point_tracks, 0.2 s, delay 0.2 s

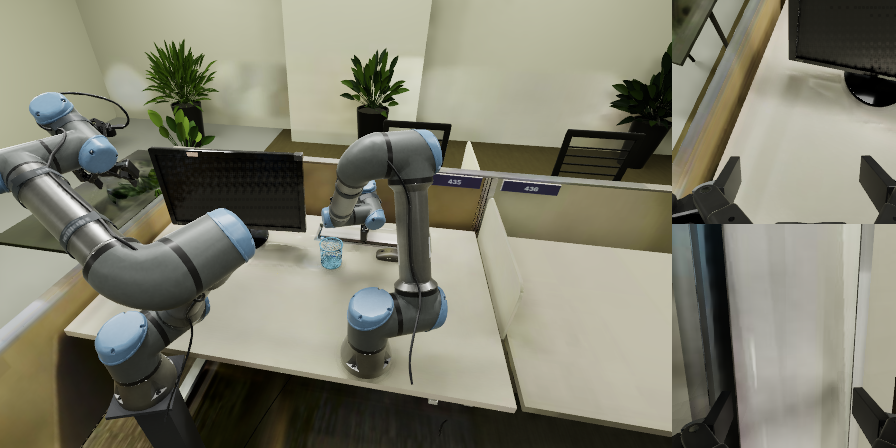R 129 41 1524, 6 60 80, 17 -80 58, 87. L -632 -111 1016, -8 44 89, 99 -7 12, 88. Camera 921, 0 -82 -57
0: (365.7, 216.5, 1.428)
1: (364.0, 243.5, 1.493)
2: (367.0, 223.6, 1.556)
10: (97.1, 160.9, 0.909)
11: (138.6, 184.6, 1.023)
12: (99.2, 186.9, 1.009)

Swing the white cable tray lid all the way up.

0: (365.8, 218.4, 1.438)
1: (364.0, 245.1, 1.503)
2: (367.0, 225.2, 1.566)
